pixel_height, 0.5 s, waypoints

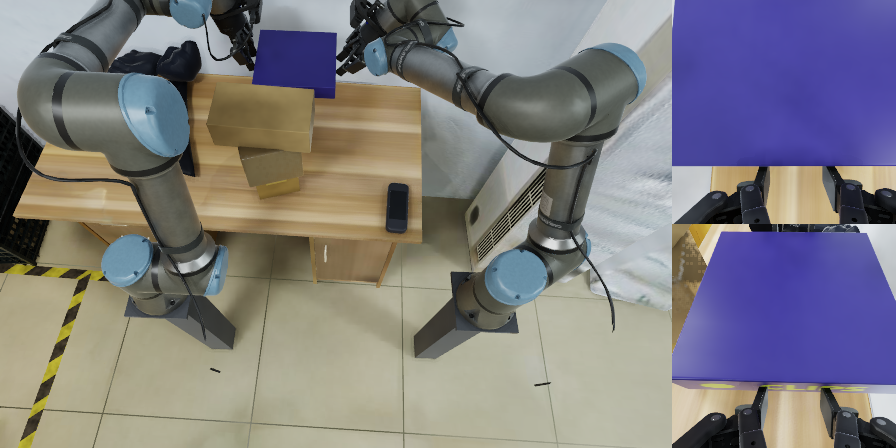R 30 827 896, -64 77 1, 2 1 100, 51. L -214 819 901, 27 96 0, -1 0 -100, 50. Camera 1065, 2 90 44, 100 -2 0

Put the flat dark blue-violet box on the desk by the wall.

R340073206500501501499 L257068211499501499501
